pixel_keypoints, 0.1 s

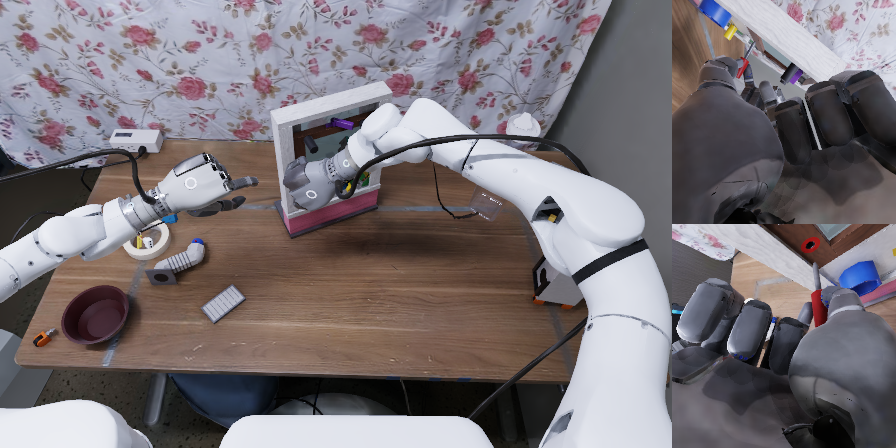R -61 -84 949, -20 -28 94, 88 -46 5, 13, tips -35 -156 229, -33 -176 231, -13 -144 135, 8 -147 132, 29 -154 129. L -181 -67 872, 38 -17 91, 60 -70 -38, 30, tips -60 146 225, -60 185 225, -25 147 126, -5 153 128, 13 161 121. Camera 968, 2 -59 -81

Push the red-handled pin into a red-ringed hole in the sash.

R486463506470443502478437502t500500500i500500500m500500500 L372461500418435499404465501t500500500i500499500
